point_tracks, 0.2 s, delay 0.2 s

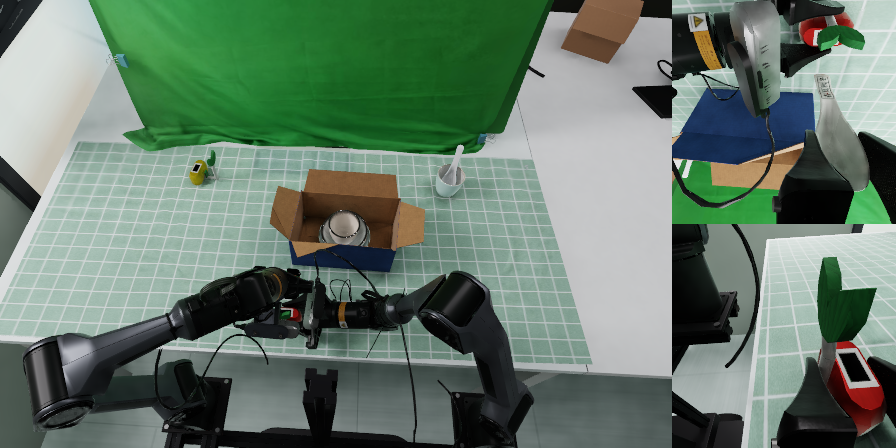R -110 208 935, -93 10 35, 11 -84 54, 43. L -108 110 816, 8 2 100, -99 -7 8, 37. Camera 938, 3 -52 -85
0: (336.7, 314.5, 0.893)
1: (284.8, 329.3, 0.918)
2: (289.6, 302.8, 0.951)
10: (266.5, 287.7, 0.697)
11: (267.3, 278.6, 0.818)
12: (295.6, 280.9, 0.814)

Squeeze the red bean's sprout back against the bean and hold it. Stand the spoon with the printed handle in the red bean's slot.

0: (333.9, 313.4, 0.901)
1: (281.9, 324.8, 0.926)
2: (286.6, 301.1, 0.955)
10: (267.1, 299.5, 0.715)
11: (266.6, 288.9, 0.835)
12: (291.0, 292.0, 0.834)
